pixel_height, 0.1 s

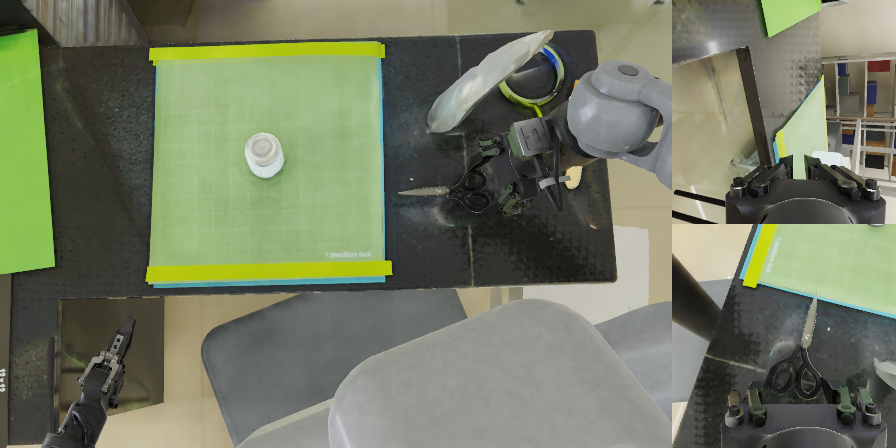R 202 1157 244, -32 94 -11, -30 1 95, 61. L -283 1155 55, 29 34 89, 11 -94 32, 15. Camera 1215, 0 99 17, 100 0 0

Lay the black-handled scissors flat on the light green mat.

R453192058501486500480 L130324060500500500501
